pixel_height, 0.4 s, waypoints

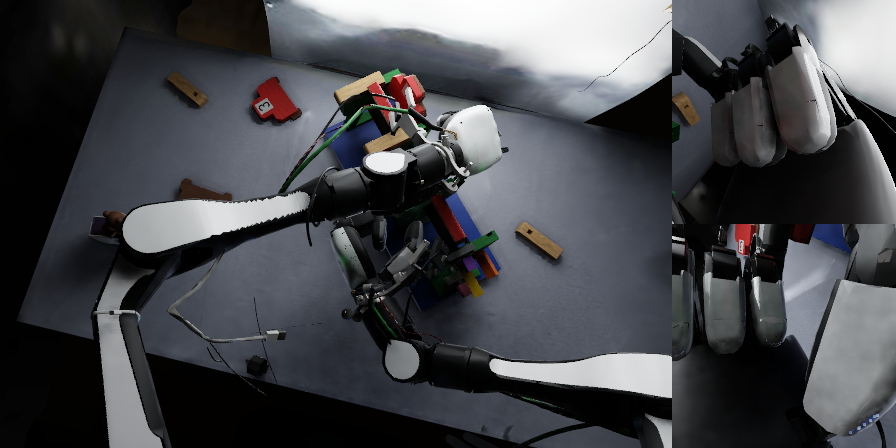R 97 853 227, 47 69 55, 79 -5 -61, 45, tips 43 108 72, 47 37 78, 26 78 11, 41 75 -2, 54 74 -18. L 180 865 334, 12 98 -15, 90 -4 43, 12, tips 40 -90 73, 39 -52 75, 23 -72 15, 36 -75 1, 52 -72 -12. Camera 985, 0 97 24, 100 0 0

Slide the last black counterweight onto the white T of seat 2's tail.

R397217133500500500505t500500500i500501500m500500500 L444157118500500500512t500498501i500501501
